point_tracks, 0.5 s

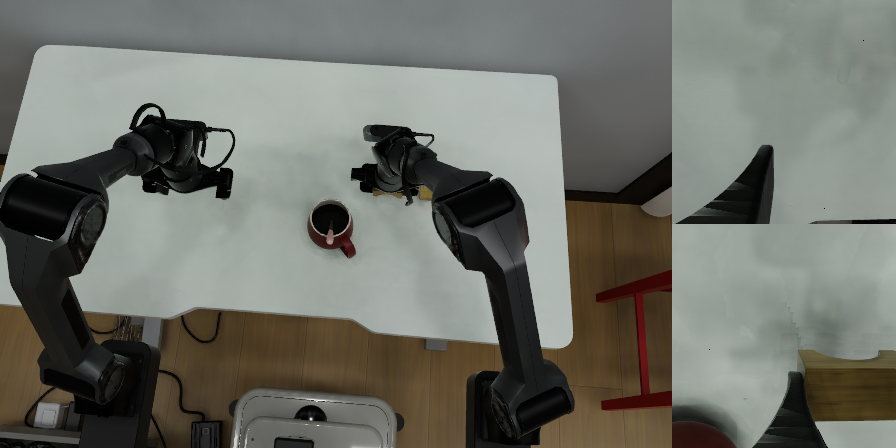R 103 -72 1172, 3 21 98, 99 9 -5, 58. L -255 -62 1075, -1 26 96, 100 8 -1, 99. Camera 1151, 1 -30 -95
0: (391.7, 169.3, 1.055)
1: (368.6, 185.7, 1.174)
2: (408.1, 189.1, 1.170)
10: (178.9, 166.1, 0.959)
11: (227.9, 192.4, 1.074)
12: (162.2, 187.1, 1.075)

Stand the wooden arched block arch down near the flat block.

0: (446.2, 217.3, 1.040)
1: (425.4, 229.6, 1.158)
2: (444.4, 231.2, 1.157)
10: (178.9, 166.1, 0.959)
11: (228.0, 192.4, 1.074)
12: (162.1, 187.1, 1.075)
